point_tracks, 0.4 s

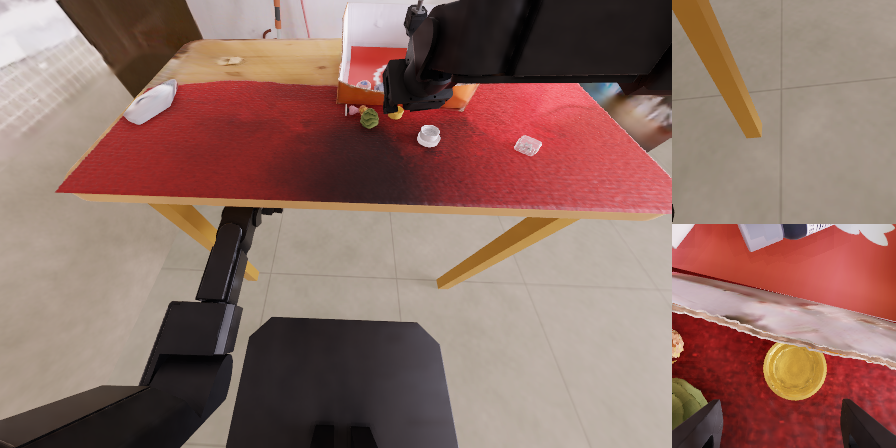R 127 -234 426, -9 -6 99, 99 -13 8, 53. L -220 -101 634, -3 -50 87, 99 12 10, 99. Base. Camera 286, 0 -50 -86
0: (431.5, 66.1, 0.307)
1: (381.8, 108.2, 0.423)
2: (416.8, 105.1, 0.429)
10: (249.0, 207.4, 0.530)
11: (282.4, 192.6, 0.640)
12: (241.4, 187.2, 0.628)
base: (0.000, 0.000, 0.000)

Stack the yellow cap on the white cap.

0: (428.0, 68.9, 0.316)
1: (380.2, 108.8, 0.433)
2: (414.3, 106.0, 0.439)
